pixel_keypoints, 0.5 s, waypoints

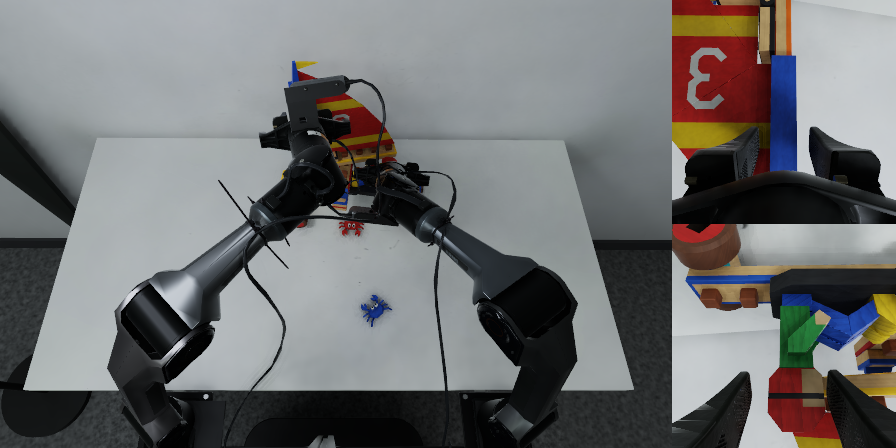R 113 -113 878, 9 -32 94, -99 -11 6, 52. L -62 -185 726, -19 -55 81, -98 18 -10, 44. Camera 884, 1 -42 -91

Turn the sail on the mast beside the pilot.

R555438499562420501544417498 L474380495457341499473338493
